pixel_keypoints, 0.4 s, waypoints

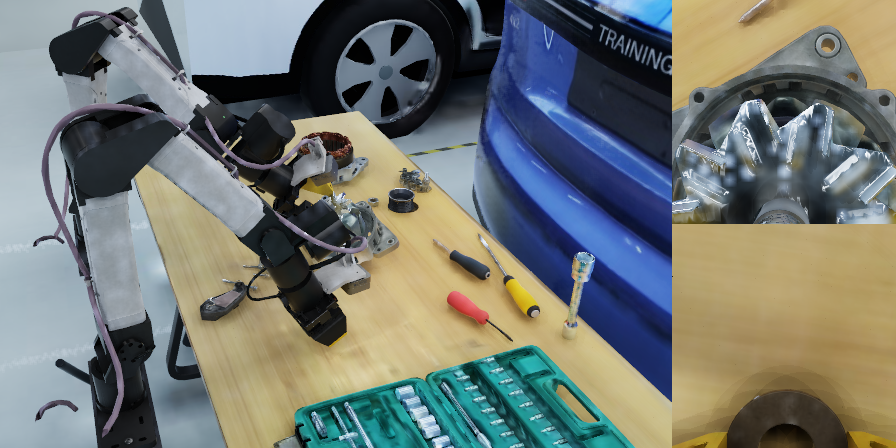R -14 166 1160, 36 67 65, 51 44 -74, 35. L -19 -30 1292, 78 45 44, -5 74 -67, 77. Camera 759, 0 -86 -52

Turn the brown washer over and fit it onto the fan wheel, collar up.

R462587500485645496498668504 L436429502489505506492454500
